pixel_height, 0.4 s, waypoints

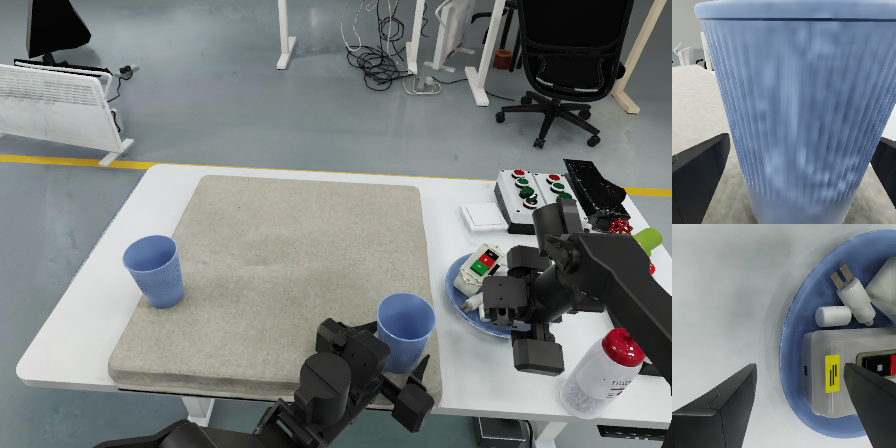R 295 582 414, -5 95 32, 13 -31 94, 54. L 105 569 363, 68 12 73, 73 0 -68, 83. Camera 605, 1 67 74, 100 -2 0

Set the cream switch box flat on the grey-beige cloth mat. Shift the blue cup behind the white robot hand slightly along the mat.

R505300036506570514515 L389352040500500500503
